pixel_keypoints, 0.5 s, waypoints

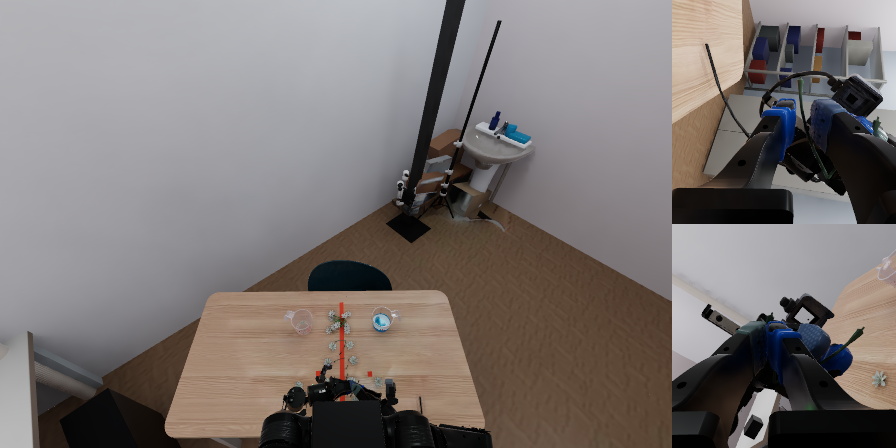R 61 509 892, -78 -55 31, 21 23 95, 2. L 55 526 930, 97 -4 25, 15 -71 -69, 13. Camera 1249, -2 -69 -72

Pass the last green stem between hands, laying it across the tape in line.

R553789508520749512521748502 L474750500511737501508743509
